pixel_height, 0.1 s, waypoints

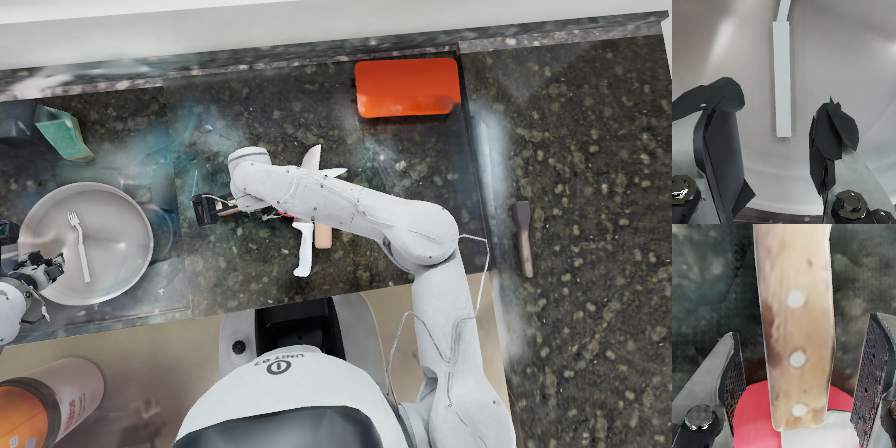R -121 949 116, -17 98 -4, -26 -1 97, 48. L -519 880 -27, -9 92 38, 98 0 22, 25. Camera 972, 9 99 6, 100 -9 0

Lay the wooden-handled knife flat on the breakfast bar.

R250201014500500499499 L051261093500501500501
